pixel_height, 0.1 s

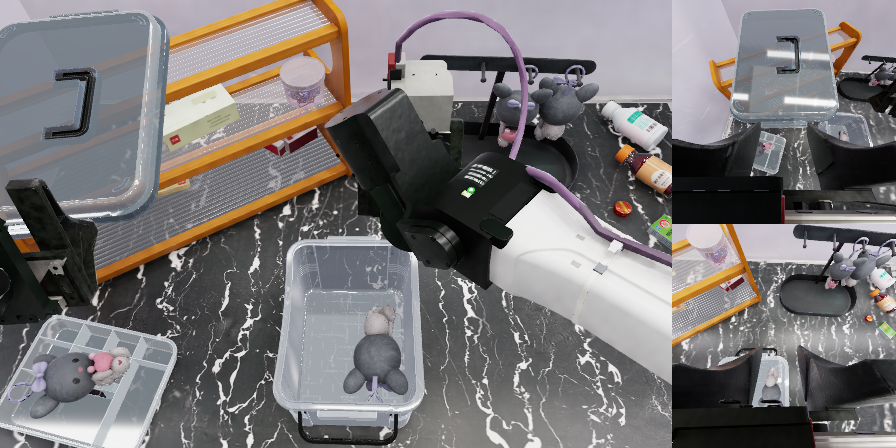R 54 483 380, 6 54 84, 100 -1 -6, 53. L -258 346 234, -5 28 96, 100 0 5, 69. Camera 705, -5 83 56, 100 6 0

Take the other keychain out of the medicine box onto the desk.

R398219209486514492499 L044233359500500500460
